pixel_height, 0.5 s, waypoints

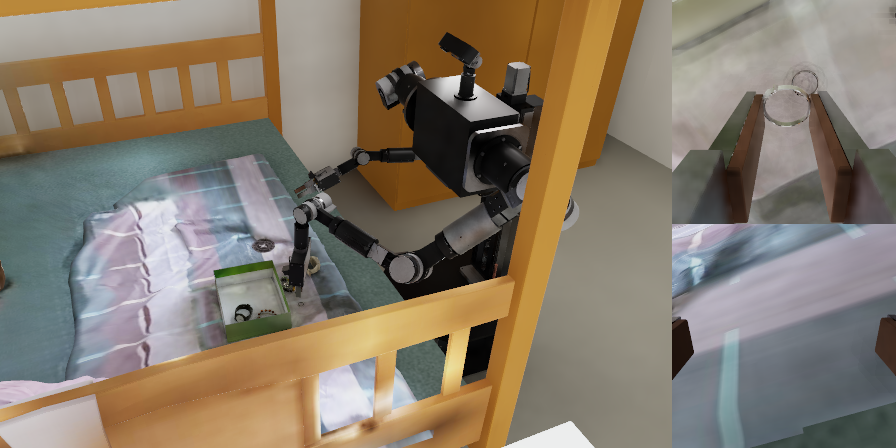R -147 1237 2029, -88 37 -30, -20 30 93, 74. L -117 1238 1434, -6 100 1, 12 0 99, 19. Camera 1308, 0 56 83, 100 0 0

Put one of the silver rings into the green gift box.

L283284126501501512494
